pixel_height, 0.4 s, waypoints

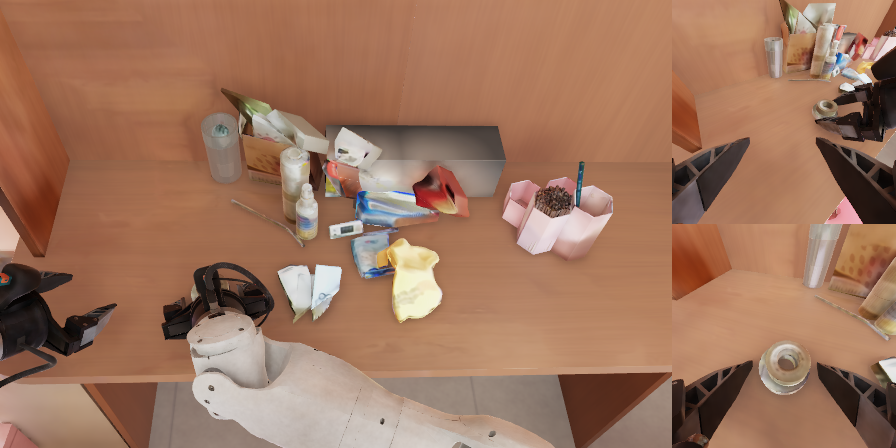R -153 838 465, -25 65 72, 95 0 33, 79. L -313 764 425, 45 59 68, 83 0 -55, 79. Camera 849, 3 81 59, 100 -4 0

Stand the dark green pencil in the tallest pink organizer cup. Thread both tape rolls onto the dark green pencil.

R212297009501500500459 L085297084500500500501
